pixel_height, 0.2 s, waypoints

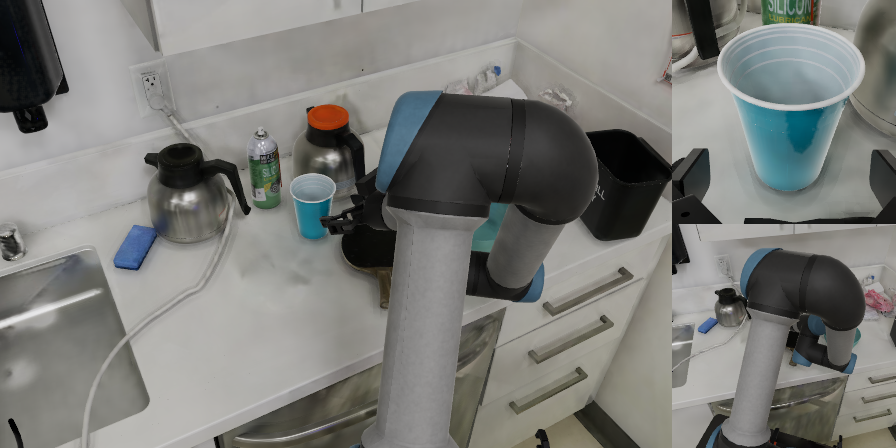R 8 823 975, -65 50 58, 66 0 75, 85. Camera 922, 0 66 75, 100 0 0

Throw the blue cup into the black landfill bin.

R323211070500500500501
